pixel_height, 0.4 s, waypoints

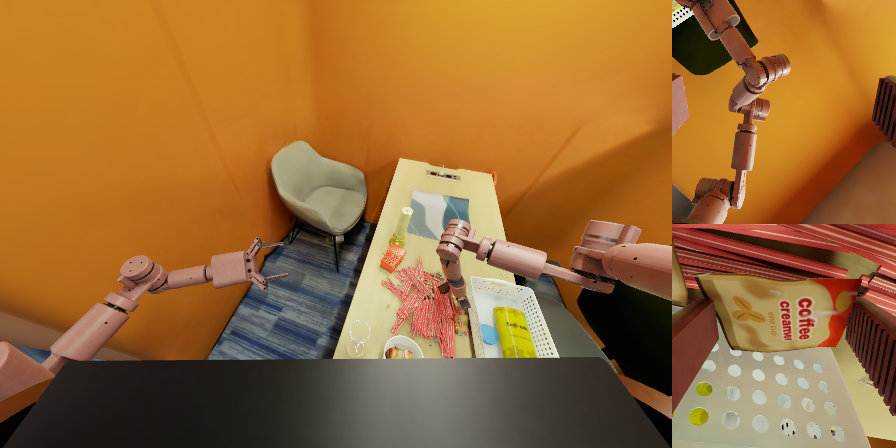R 444 753 345, 46 89 3, -10 2 99, 60. L -143 510 347, 97 0 22, -19 -57 80, 81. Base. Camera 795, 0 73 69, 100 0 0

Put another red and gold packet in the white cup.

R457293066501500500495 L286259285500500500501 B500500500
